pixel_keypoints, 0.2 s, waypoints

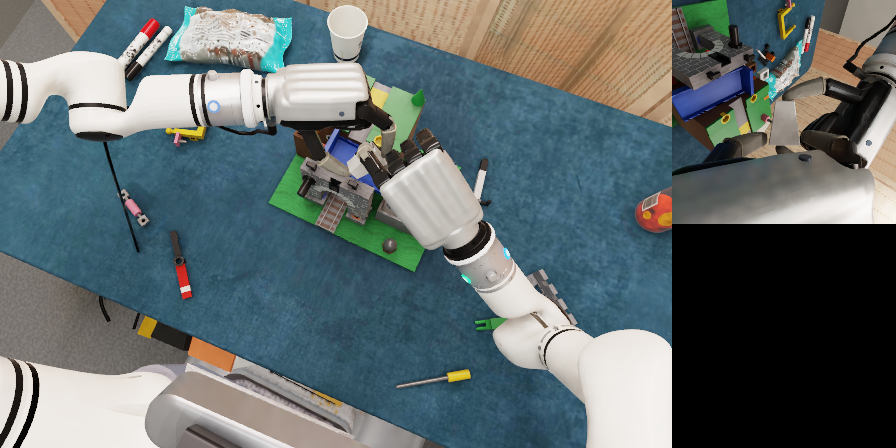R 49 -81 538, -48 -55 68, -56 -41 -72, 33, tips -4 70 126, -2 126 133, -9 86 77, -27 86 72, -46 90 69. L 35 -78 543, 49 71 50, 87 -40 -28, 41, tips -2 65 135, 0 128 143, 10 86 85, 28 87 81, 46 93 78. Camera 767, 0 -30 -95

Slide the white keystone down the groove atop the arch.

R604478501552418504528382498t500500500i500500500m500500500 L479277500536400511521411490t500500500i500500500l500500500
